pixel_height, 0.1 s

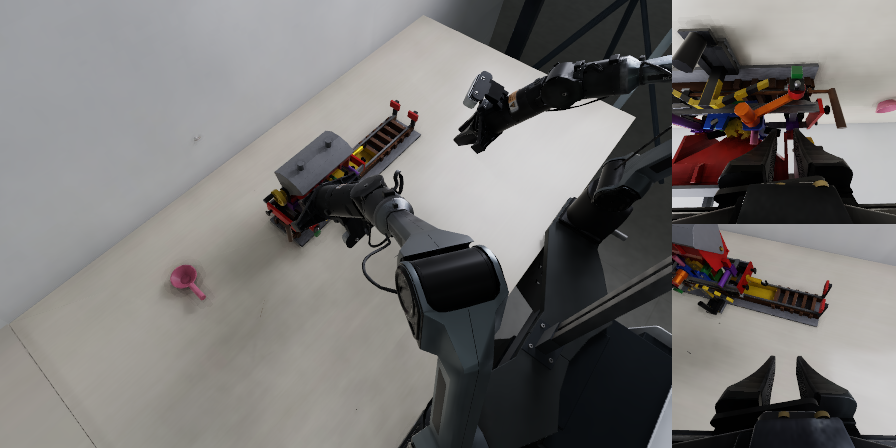R 275 655 627, -51 82 26, 46 0 89, 28. L -54 692 476, -52 70 48, -68 0 -74, 22. Camera 797, 0 85 52, 100 0 0

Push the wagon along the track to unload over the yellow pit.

R463135142500500500501 L310201106500499500487
